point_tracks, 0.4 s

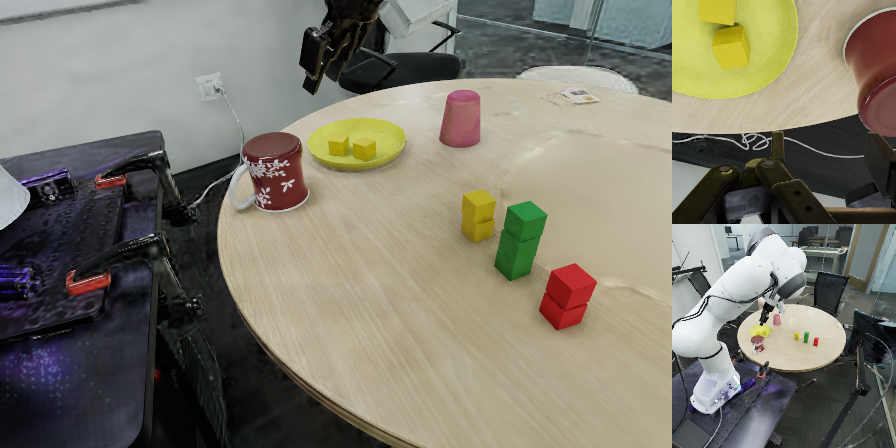R -21 -214 621, -34 56 76, -55 54 -64, 54. Camera 375, -9 -79 -61
0: (351.9, 2.1, 0.530)
1: (335.9, 72.1, 0.644)
2: (307.4, 87.7, 0.597)

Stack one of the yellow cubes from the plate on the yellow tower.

0: (348.4, -23.3, 0.559)
1: (352.3, 57.6, 0.666)
2: (323.3, 71.1, 0.620)
